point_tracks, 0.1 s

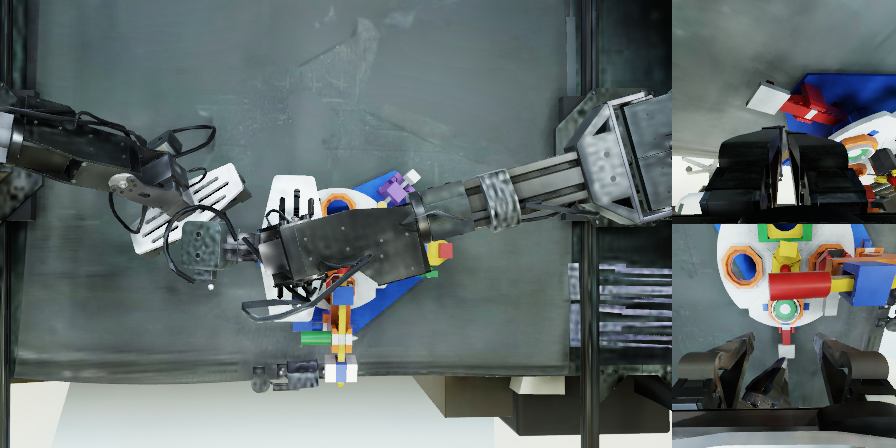R -50 28 696, -12 2 99, -3 100 -3, 59. L -144 24 758, 34 39 86, 84 -53 -9, 0. Camera 852, 6 -3 -100
0: (301.4, 249.0, 0.577)
1: (296.2, 214.8, 0.698)
2: (293.9, 279.6, 0.695)
10: (174.2, 204.0, 0.655)
11: (233.0, 237.8, 0.757)
12: (220.5, 245.8, 0.759)

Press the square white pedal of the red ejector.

0: (305.8, 251.9, 0.582)
1: (297.7, 216.7, 0.702)
2: (295.7, 282.4, 0.699)
10: (172.5, 207.1, 0.666)
11: (227.9, 239.8, 0.770)
12: (215.5, 247.5, 0.771)
